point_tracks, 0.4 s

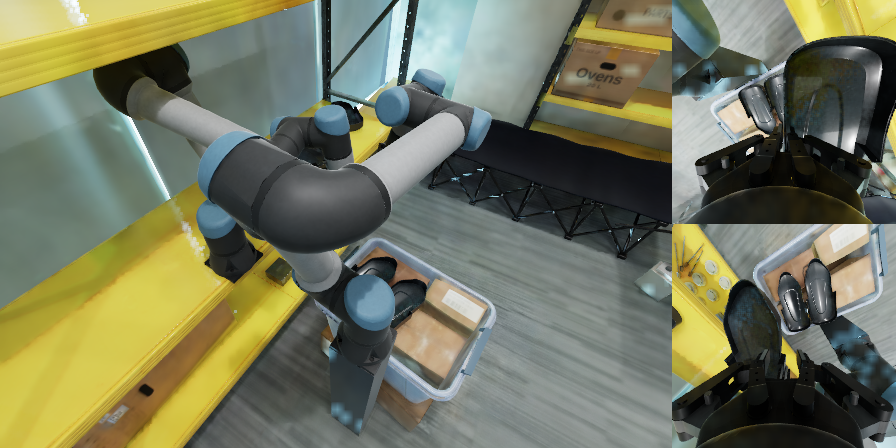R 136 -126 903, -26 69 67, 38 72 -59, 40. L 35 -51 926, 16 67 72, -37 -64 68, 3. Camera 848, 0 -69 -72
0: (399.9, 144.6, 0.823)
1: (378.4, 174.0, 0.921)
2: (388.2, 187.2, 0.886)
10: (341.9, 174.8, 0.840)
11: (346.4, 204.4, 0.934)
12: (349.5, 209.1, 0.919)

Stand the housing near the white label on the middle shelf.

0: (399.9, 144.6, 0.823)
1: (378.4, 174.0, 0.921)
2: (388.1, 187.2, 0.886)
10: (322.7, 162.6, 0.949)
11: (325.3, 189.6, 1.046)
12: (329.8, 192.0, 1.036)
